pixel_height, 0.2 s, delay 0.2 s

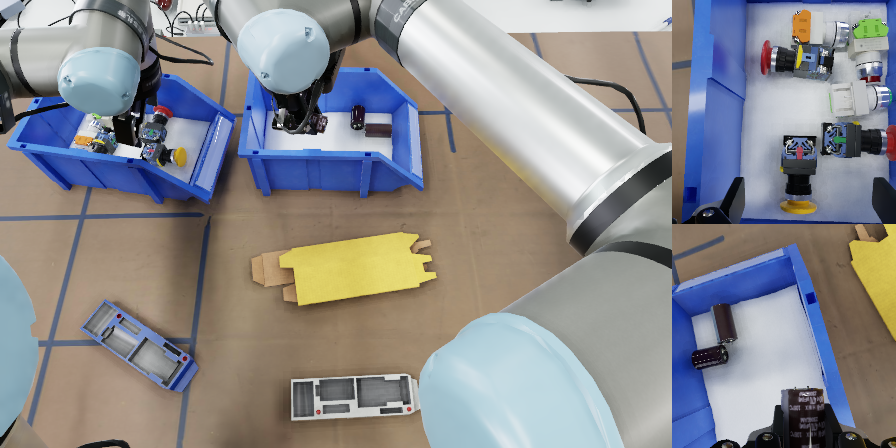R -38 581 469, 27 96 7, -27 15 -95, 29. L -336 632 502, -26 96 4, 14 0 99, 88. Camera 771, 0 90 44, 100 0 0

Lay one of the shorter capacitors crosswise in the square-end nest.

R292226127493558514484 L144125139500500500500
